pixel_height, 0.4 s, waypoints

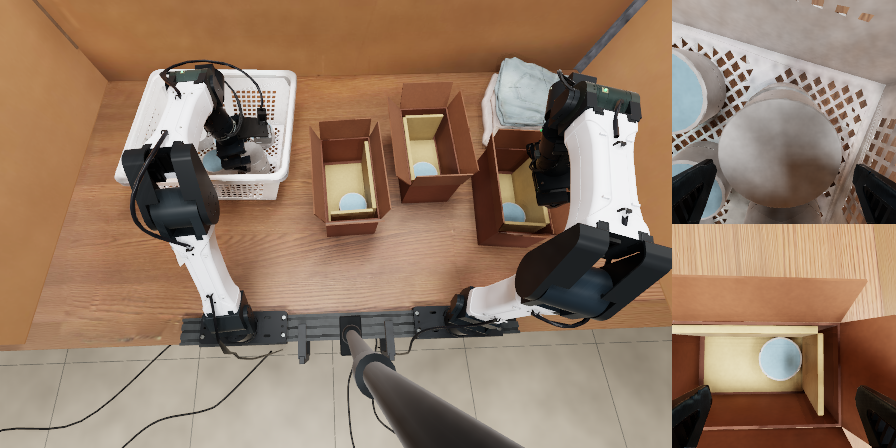R 437 583 294, 43 90 -6, -6 -4 -100, 90. L -238 701 443, 15 99 4, 21 0 -98, 90. Camera 790, 0 94 34, 100 0 0

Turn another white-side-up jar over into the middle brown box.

R548185207500500500501 L249156075498499502501
